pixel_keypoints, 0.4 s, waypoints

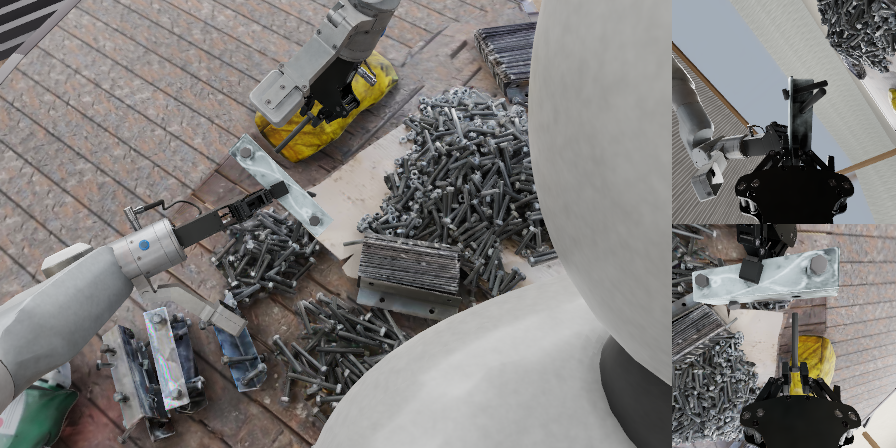R -29 -147 734, -32 40 86, -73 -68 5, 14. L -72 -42 701, 87 -45 20, -26 -7 96, 3. Camera 811, 0 -56 -83

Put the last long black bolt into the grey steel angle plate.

R501236462478338469468322468 L355514501441449497444450504
